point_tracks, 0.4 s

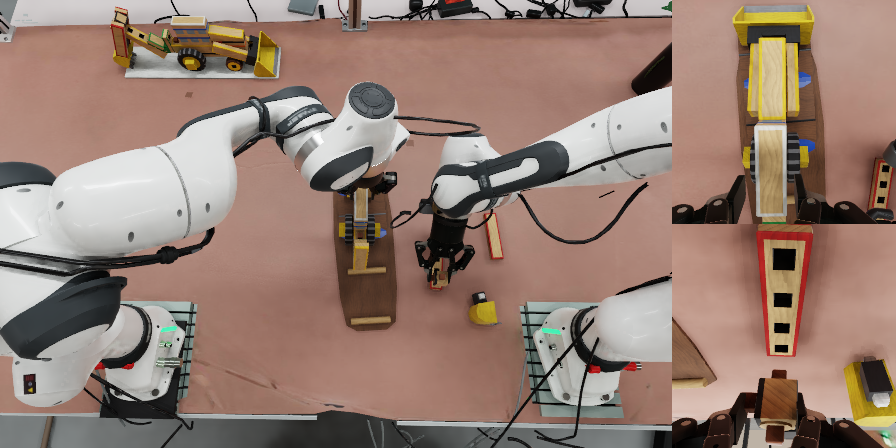R 251 131 983, -4 89 46, 100 8 -5, 43. L 59 -67 913, 2 32 95, 100 1 -3, 44. Camera 1057, -3 -31 -95
0: (447.0, 234.5, 0.927)
1: (425.7, 276.4, 0.984)
2: (451.6, 278.6, 0.981)
10: (364.4, 171.2, 0.799)
11: (376.3, 194.7, 0.912)
12: (347.9, 194.4, 0.914)

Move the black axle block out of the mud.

0: (448.1, 237.4, 0.942)
1: (433.5, 278.8, 0.998)
2: (442.5, 279.8, 0.997)
10: (364.3, 171.3, 0.800)
11: (376.2, 194.8, 0.912)
12: (347.8, 194.4, 0.914)
